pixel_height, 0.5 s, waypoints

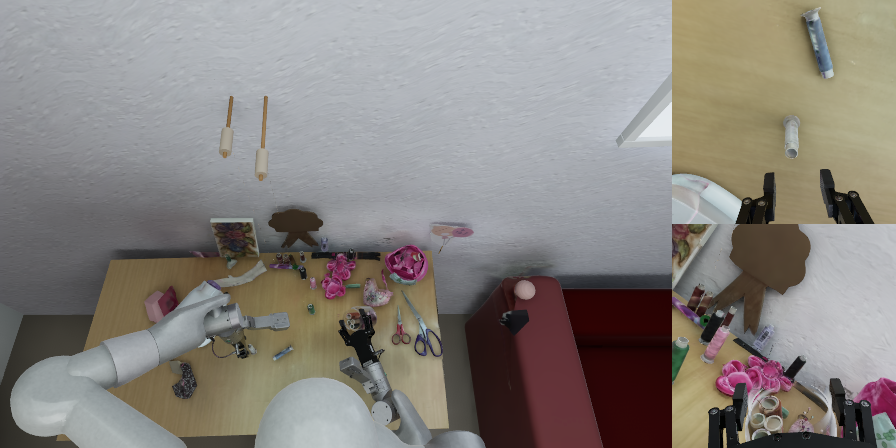R 38 1195 338, -35 -4 94, 78 -57 27, 66. L -273 1213 270, 0 100 0, 28 0 -96, 36. Camera 1314, -1 88 48, 100 1 0

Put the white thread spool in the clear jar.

R353320119500500500479 L248345081500499501495
